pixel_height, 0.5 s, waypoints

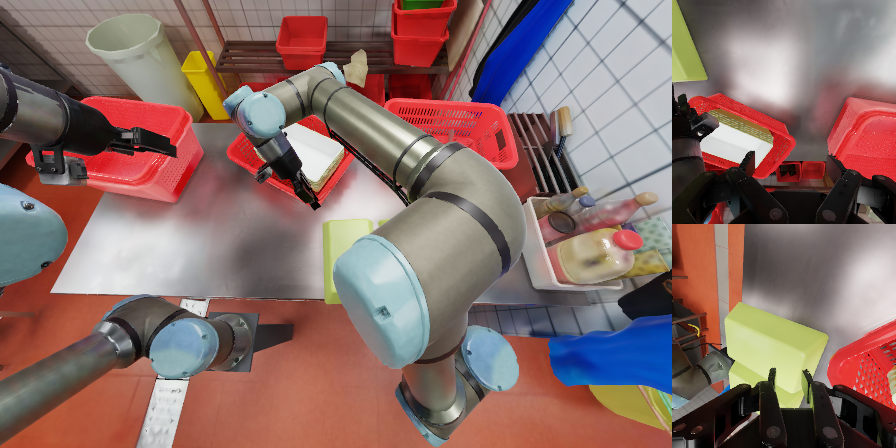R -72 569 332, 47 81 -36, -18 49 85, 34. L -385 346 326, 2 88 47, -100 0 4, 87. Camera 753, -1 91 41, 100 1 0

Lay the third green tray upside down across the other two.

R291165197540565522501
